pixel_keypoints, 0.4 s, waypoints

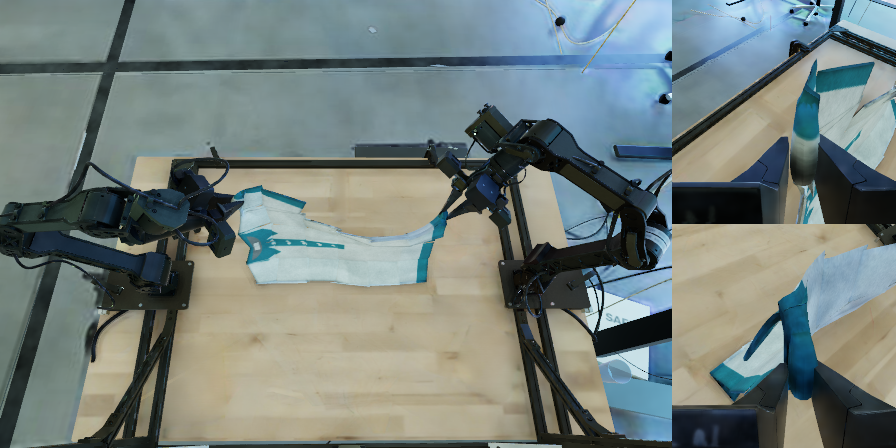R 235 -26 877, -62 60 50, -72 -69 -5, 11. L -198 -41 814, 69 -26 67, 62 69 -37, 12. Camera 1049, 1 -41 -91

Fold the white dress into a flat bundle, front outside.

R658410497613471496607460496 L340474493401455494396445488
